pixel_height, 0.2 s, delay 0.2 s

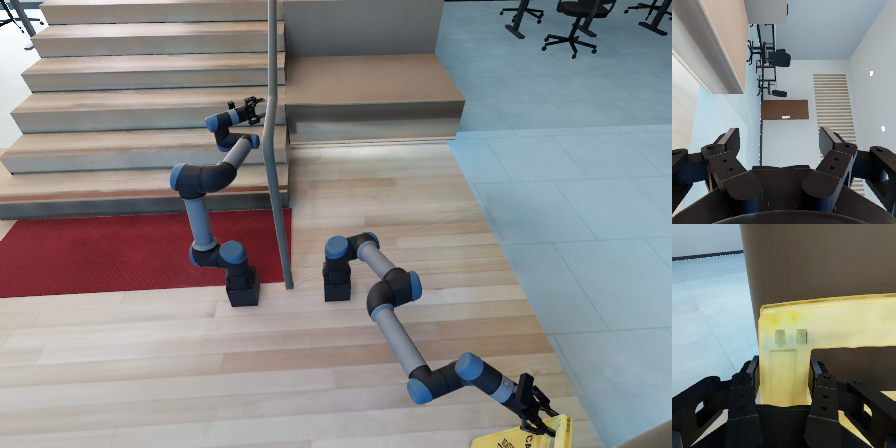R 621 1138 323, 83 31 -47, -50 5 -86, 39. L -377 907 1755, 80 0 60, 0 -100 -1, 72. Camera 1700, 0 71 70, 100 0 0

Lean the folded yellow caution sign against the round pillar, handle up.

R554424561500500500462 L263107793500500500499
